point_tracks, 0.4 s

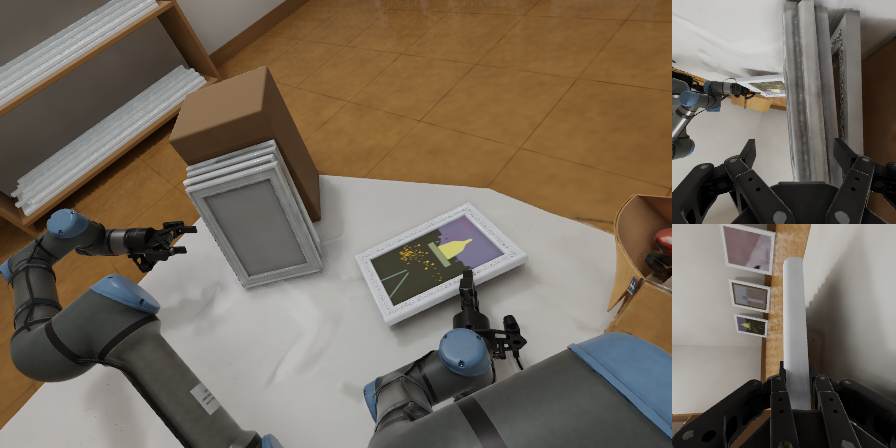R 315 130 880, 22 -67 71, 36 73 58, 25. L -408 43 1050, 100 -3 -3, 1 -59 81, 87. Camera 881, -31 -61 -73
0: (471.1, 322.4, 0.795)
1: (467.5, 272.8, 0.867)
2: (470.3, 285.0, 0.893)
10: (150.2, 240.5, 1.054)
11: (197.8, 228.0, 1.093)
12: (185.5, 251.6, 1.007)

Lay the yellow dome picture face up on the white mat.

0: (468.4, 315.2, 0.794)
1: (464.4, 266.5, 0.874)
2: (471.8, 290.3, 0.905)
10: (150.2, 240.5, 1.054)
11: (197.8, 228.0, 1.094)
12: (185.4, 251.7, 1.007)
